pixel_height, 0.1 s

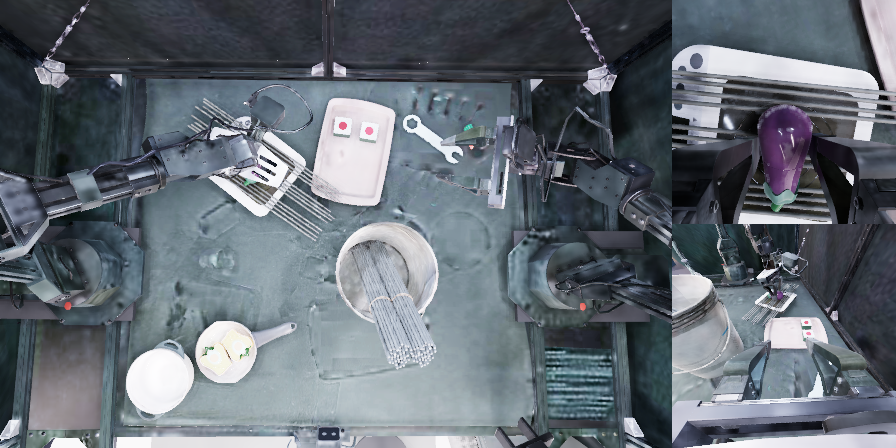R 205 718 197, -93 34 14, 15 -1 99, 52. L -136 829 219, 12 97 22, 87 0 -49, 33. Camera 882, 2 99 12, 100 -2 0

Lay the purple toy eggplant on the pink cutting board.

R445160164500500500501 L260163055500500500488
